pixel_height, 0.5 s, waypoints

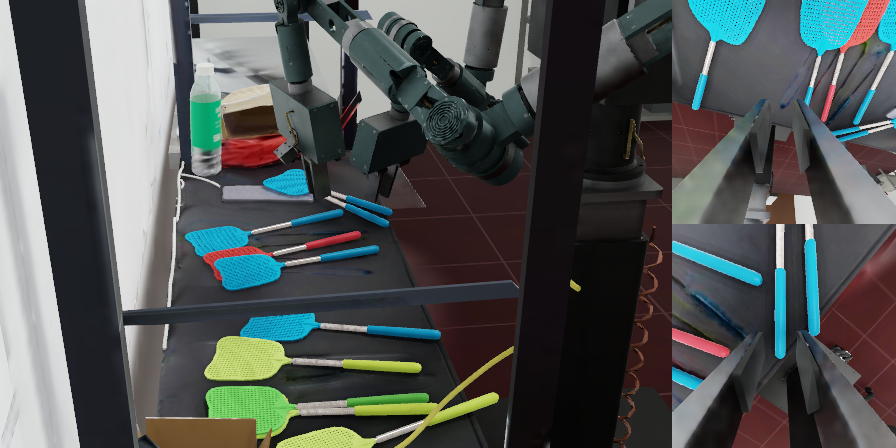R 76 593 1402, -19 96 18, 70 1 72, 25. L -26 492 1180, 15 99 7, -42 0 91, 17. Camera 658, 0 42 91, 100 0 0

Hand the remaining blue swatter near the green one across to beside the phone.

R378183081500501501499 L319187166500500500498
